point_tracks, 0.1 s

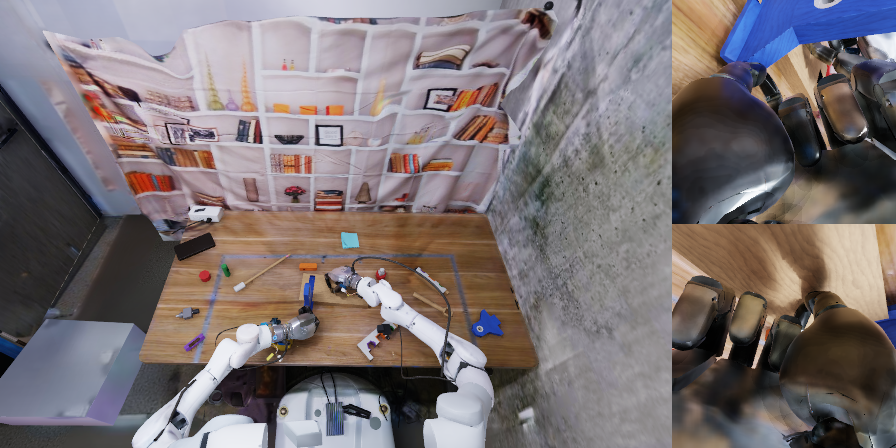R -28 265 1389, -58 60 56, 26 78 -57, 0, tips 48 -163 229, 47 -168 229, 36 -146 143, 59 -145 137, 72 -151 119. L -107 360 1309, 3 -24 97, 97 -21 -8, 0, tips -34 172 214, -38 179 217, -21 159 126, 2 160 127, 18 171 111. Camera 1289, 2 -62 -78
0: (346.6, 273.3, 1.322)
1: (328.7, 286.2, 1.395)
2: (329.9, 290.5, 1.384)
3: (0.048, -0.163, 0.229)
4: (0.047, -0.168, 0.229)
5: (0.036, -0.146, 0.143)
6: (0.059, -0.145, 0.137)
7: (0.072, -0.151, 0.119)
10: (304.6, 333.9, 1.193)
11: (310.9, 316.3, 1.308)
12: (305.9, 317.2, 1.310)
13: (-0.034, 0.172, 0.214)
14: (-0.038, 0.179, 0.217)
15: (-0.021, 0.159, 0.126)
16: (0.002, 0.160, 0.127)
17: (0.018, 0.171, 0.111)

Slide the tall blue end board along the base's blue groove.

0: (345.9, 277.7, 1.327)
1: (328.3, 291.2, 1.398)
2: (329.6, 295.4, 1.386)
3: (0.048, -0.163, 0.230)
10: (304.2, 330.5, 1.199)
11: (310.4, 313.0, 1.315)
12: (305.4, 313.9, 1.316)
14: (-0.038, 0.179, 0.216)
